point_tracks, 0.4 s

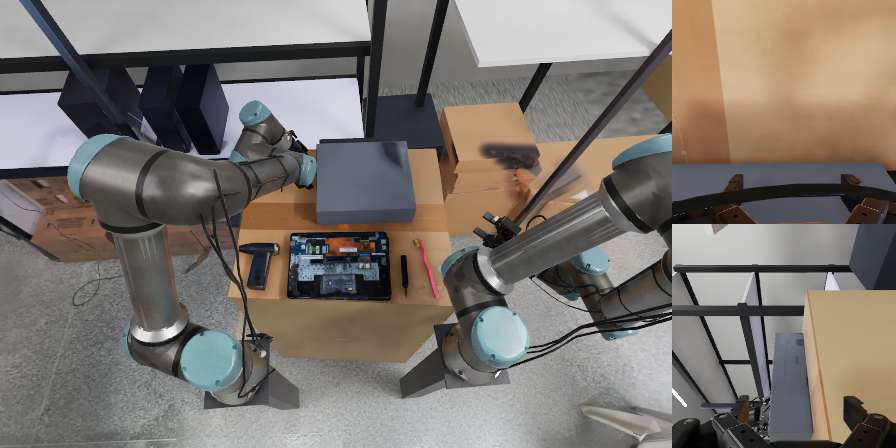R 433 -7 1109, -72 -60 35, 2 48 87, 87. L -81 -155 1194, 44 43 79, -2 -87 48, 88. Camera 1021, -2 -48 -88
0: (514.8, 246.2, 1.067)
1: (485.2, 212.7, 1.062)
2: (473.9, 230.0, 1.156)
10: (291.5, 155.3, 1.100)
11: (311.5, 163.3, 1.220)
12: (311.0, 190.2, 1.168)

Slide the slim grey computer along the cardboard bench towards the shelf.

0: (514.8, 246.2, 1.067)
1: (485.2, 212.6, 1.062)
2: (473.8, 230.1, 1.156)
10: (296.0, 159.4, 1.114)
11: (315.3, 167.0, 1.235)
12: (315.1, 193.7, 1.183)
